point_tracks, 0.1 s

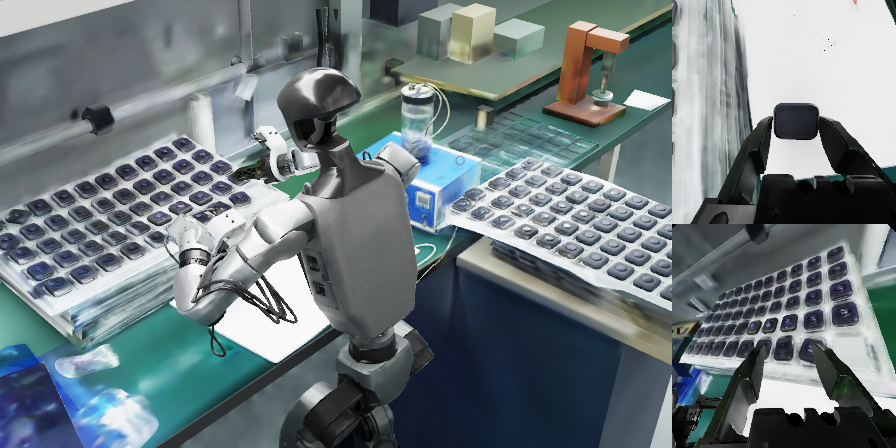R -198 -102 1795, -84 18 51, 50 -7 86, 51. L -214 82 1701, 41 40 82, 62 54 -57, 48. Camera 1084, 0 -84 -54
0: (289.0, 164.2, 1.734)
1: (233.5, 176.7, 1.765)
2: (253.3, 176.1, 1.825)
10: (199.0, 241.6, 1.603)
11: (240.3, 274.1, 1.681)
12: (221.9, 255.1, 1.721)

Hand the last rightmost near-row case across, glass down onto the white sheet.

0: (272.1, 166.8, 1.734)
1: (227.7, 183.4, 1.801)
2: (253.2, 175.4, 1.848)
10: (197.8, 251.0, 1.619)
11: (231.0, 292.2, 1.688)
12: (216.2, 279.5, 1.723)
